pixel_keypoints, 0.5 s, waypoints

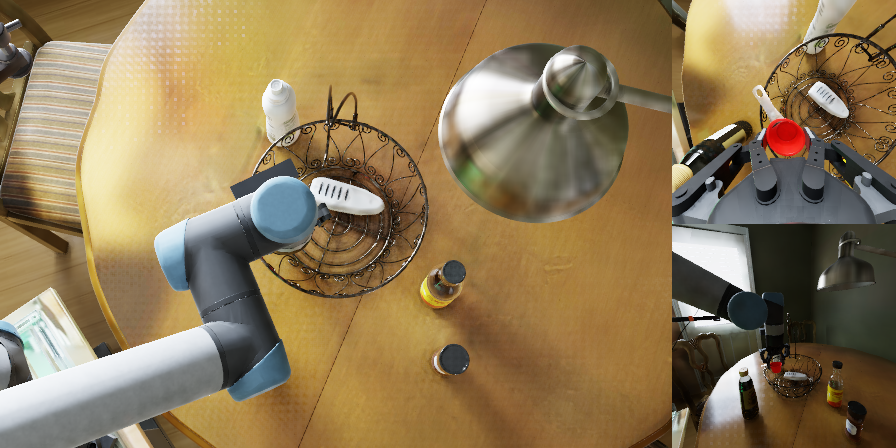R -76 21 1139, -6 14 99, 89 -44 12, 53. Camera 1282, 0 -24 -97

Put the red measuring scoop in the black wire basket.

R511528599497545592515534587
